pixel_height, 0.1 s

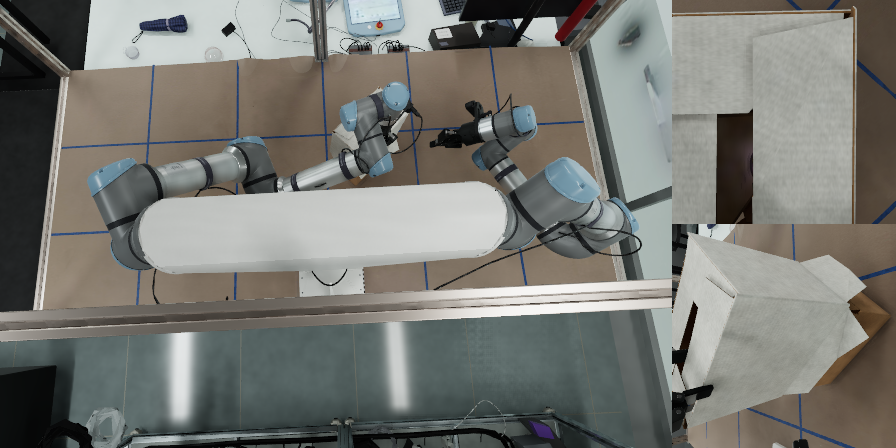R 331 1288 580, -77 64 2, 64 77 -2, 0. L 127 1288 614, -10 99 9, 71 14 -69, 63. Camera 1645, -1 98 22, 100 1 0

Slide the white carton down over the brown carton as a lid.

R433144357500500500501 L373136337496500496460
